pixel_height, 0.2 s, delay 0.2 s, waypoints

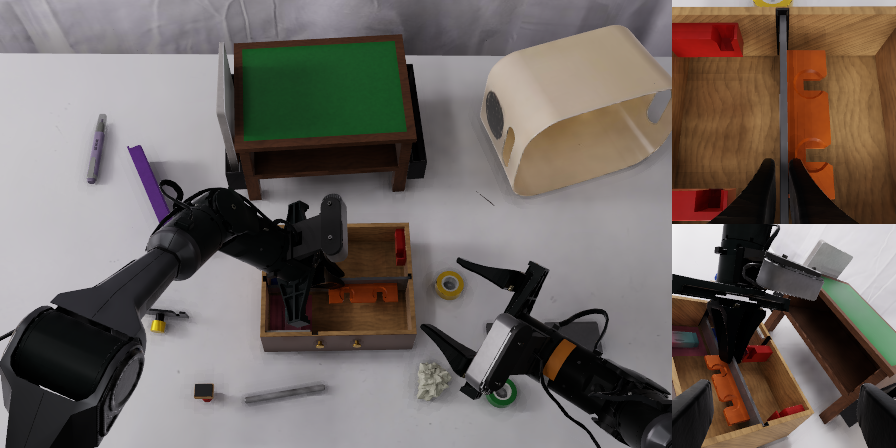R 132 795 304, -74 25 62, 45 -51 74, 80. L -4 910 377, 60 80 1, 2 0 -100, 7. Camera 972, 0 89 45, 100 0 0

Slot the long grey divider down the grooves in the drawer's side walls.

R465307152509513464501 L329276069499500502507
